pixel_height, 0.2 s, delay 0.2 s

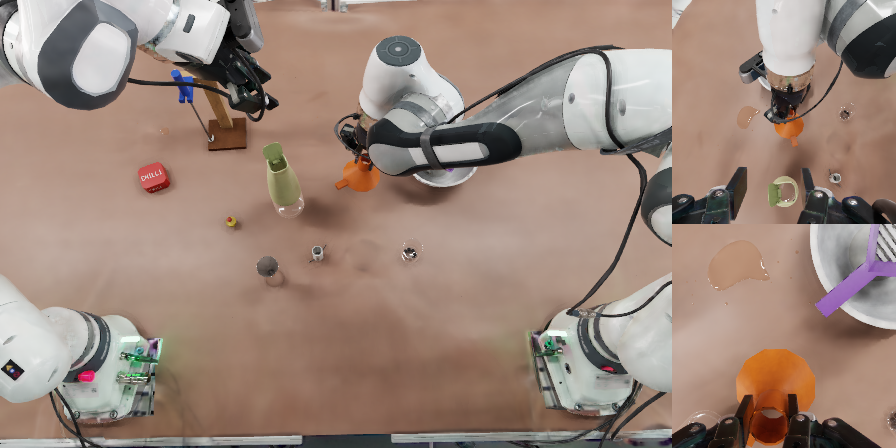R 60 906 468, -10 99 -4, 88 7 -46, 30. L -115 596 434, 48 86 14, 29 0 -96, 45. Camera 1055, -1 94 33, 100 1 0

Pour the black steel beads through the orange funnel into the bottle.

R378157199496496540470 L276090475515504505499
